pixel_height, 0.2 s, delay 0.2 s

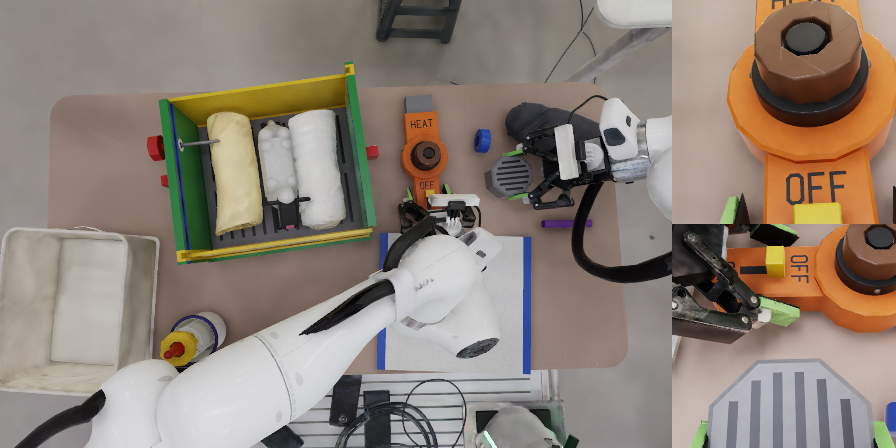R 319 756 131, -69 72 -7, -9 0 100, 75. L 179 825 114, -8 60 79, 99 1 10, 72. Camera 845, -1 100 6, 100 1 0

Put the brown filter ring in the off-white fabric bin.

R519193068500500500460 L430190049490501499501
